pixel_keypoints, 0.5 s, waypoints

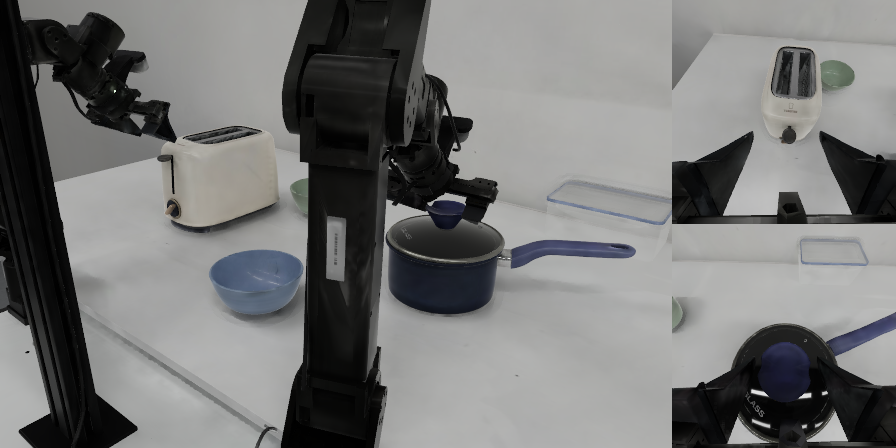R 166 -17 842, 42 45 79, 80 23 -56, 81. L -322 -158 1013, 39 42 82, 84 20 -50, 87. Camera 433, 0 -92 -38

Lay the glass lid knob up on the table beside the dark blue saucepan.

R587420501601480479622488523 L270305500341373499298361501
